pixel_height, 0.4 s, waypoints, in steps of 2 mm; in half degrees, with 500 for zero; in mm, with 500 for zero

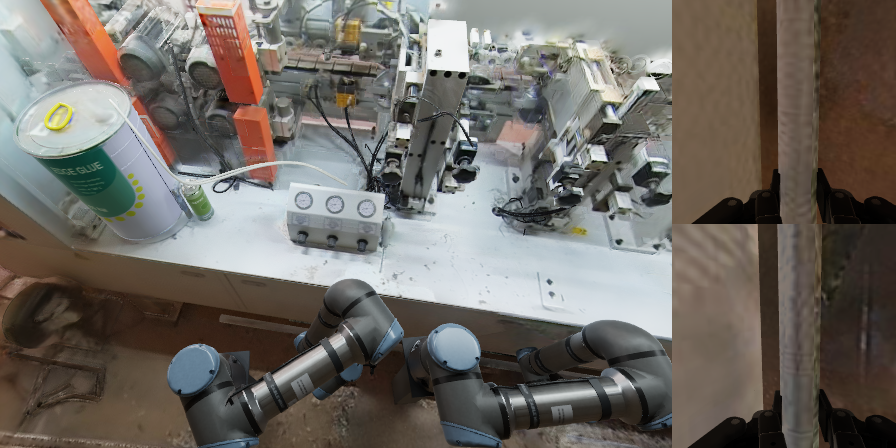R 780 1496 254, 8 86 50, -14 51 -85, 31. L 62 1496 373, 8 86 51, -14 51 -85, 30. Camera 1687, -1 85 53, 100 1 0

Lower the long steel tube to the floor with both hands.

R527376039500500500469 L353348038500500500470
